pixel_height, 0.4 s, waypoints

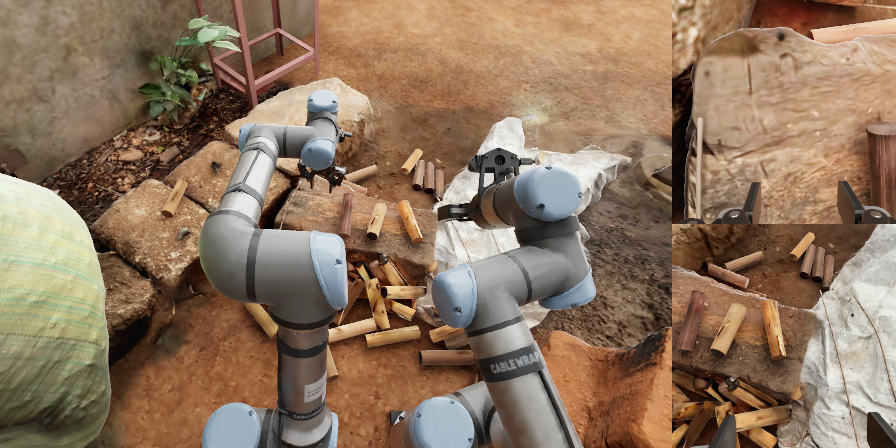R 294 658 484, 0 87 50, 100 -1 2, 88. L -17 907 768, -1 100 -1, 96 0 -26, 56. Camera 1100, 2 82 57, 100 -3 0

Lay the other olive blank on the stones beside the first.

L372206188500505499501
